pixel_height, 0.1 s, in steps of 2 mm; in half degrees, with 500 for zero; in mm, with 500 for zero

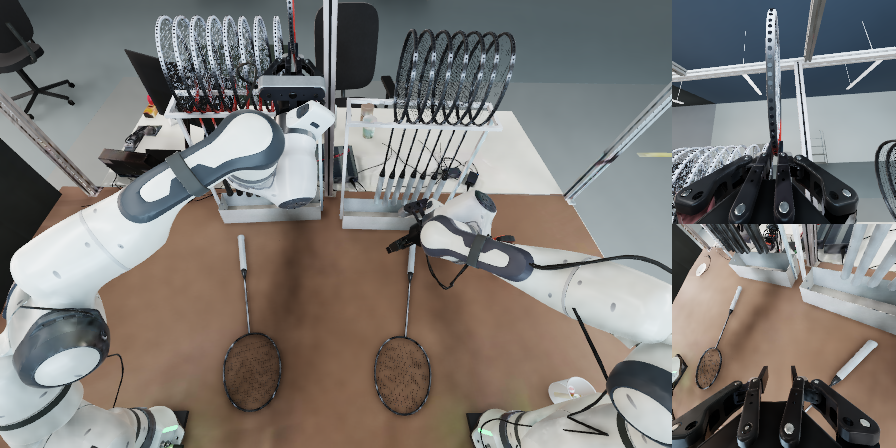R 218 842 506, -45 88 15, 79 31 54, 41. L -86 307 684, -5 -39 92, 100 4 8, 10. Camera 1116, 2 81 58, 100 -3 0

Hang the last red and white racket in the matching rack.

R400258105485529487499 L296065377487501495490
